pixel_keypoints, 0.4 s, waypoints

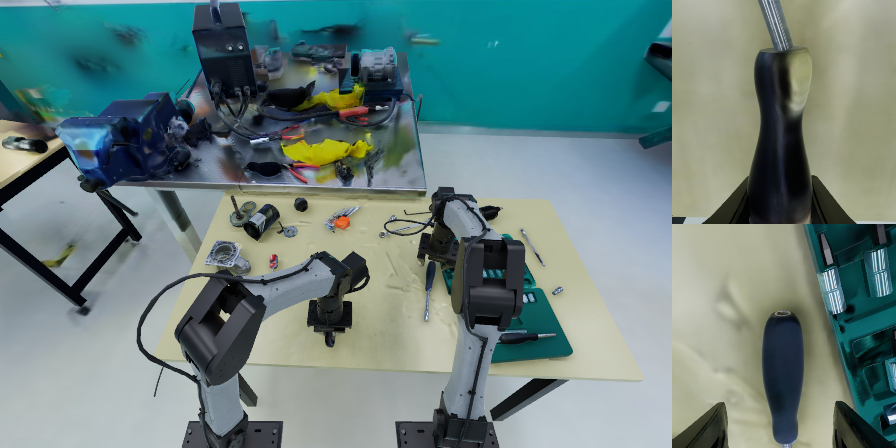R 275 112 902, 4 62 78, 95 22 -22, 53. L -14 268 796, -1 72 70, 100 3 -2, 26. Camera 809, -3 -68 -74

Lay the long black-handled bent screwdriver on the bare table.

R603534527583566522605573524 L497625517503662517495660519
